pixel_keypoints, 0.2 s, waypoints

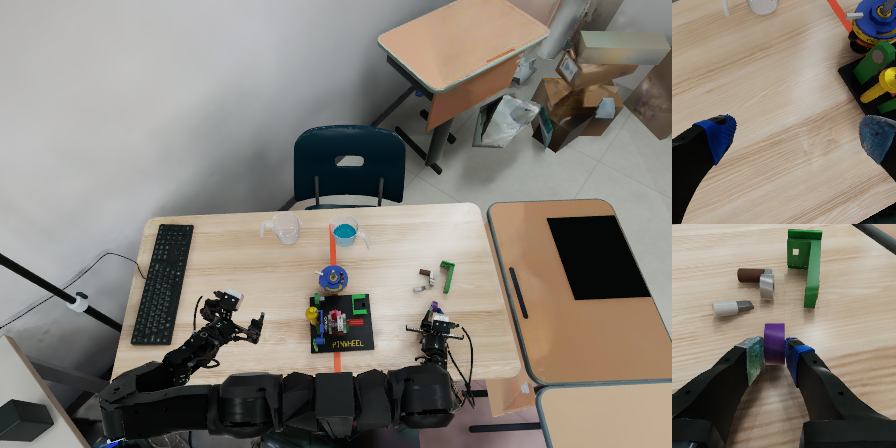R 304 262 1247, 17 -69 70, 98 14 -10, 15. L -238 224 1079, 31 -26 92, 92 34 -21, 91. Camera 1242, -2 -50 -87

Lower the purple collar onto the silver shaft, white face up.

R598677492594623492602625493 L387660502424631503401616496
